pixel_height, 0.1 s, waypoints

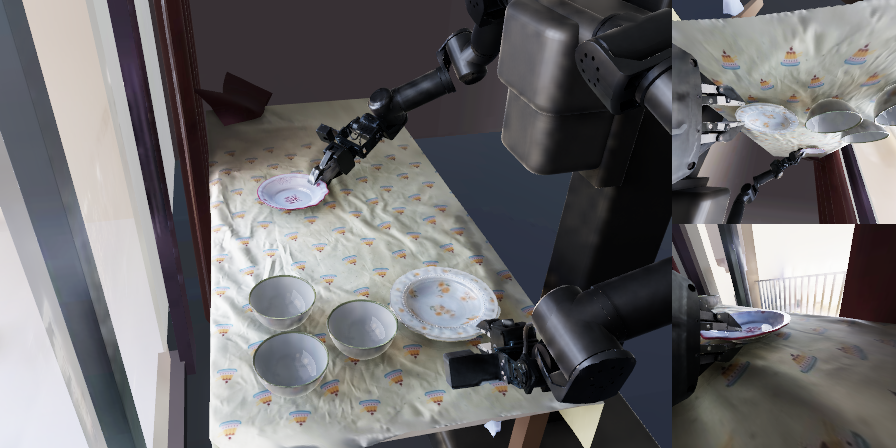R -53 798 1401, -66 47 -59, 35 88 32, 19. L 260 719 734, -17 52 83, -10 -85 51, 26. Camera 826, 0 55 83, 100 0 0

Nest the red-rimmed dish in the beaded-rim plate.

R315183027500500500495 L488338105500499500501
